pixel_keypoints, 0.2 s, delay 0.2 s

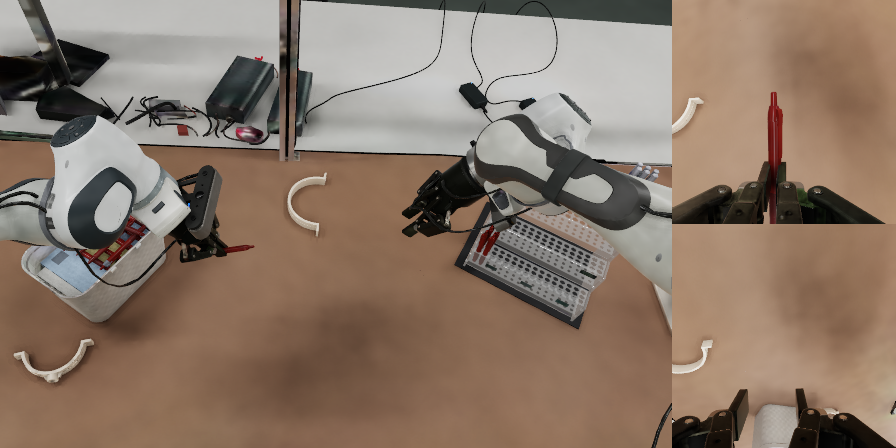R 140 -3 984, -62 50 61, -8 74 -67, 44. L -219 47 969, 39 51 77, -8 85 -52, 9. Camera 1097, 9 -57 -82

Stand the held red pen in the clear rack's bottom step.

R604461474551484470552528468 L372494507415546504416532500
